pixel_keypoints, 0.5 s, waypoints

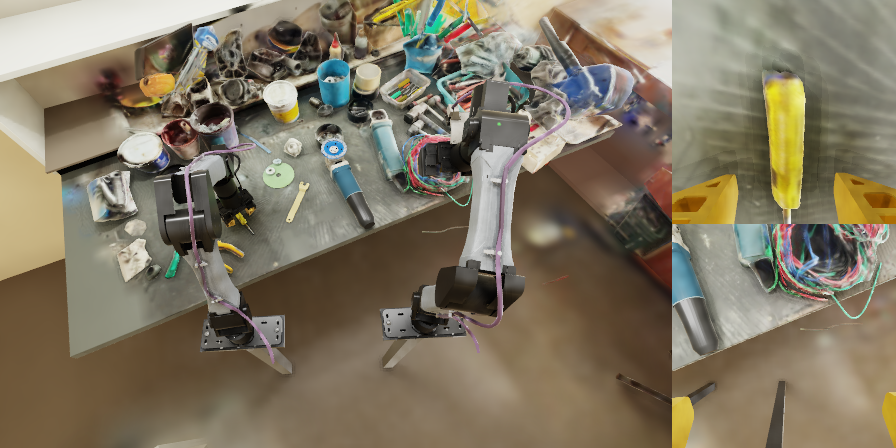R 249 -128 768, -2 4 100, 100 -4 2, 93. L -288 -23 1046, 3 50 87, 77 -56 30, 45. Camera 925, -2 -48 -88

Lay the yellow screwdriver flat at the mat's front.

L394459511414484509397500512
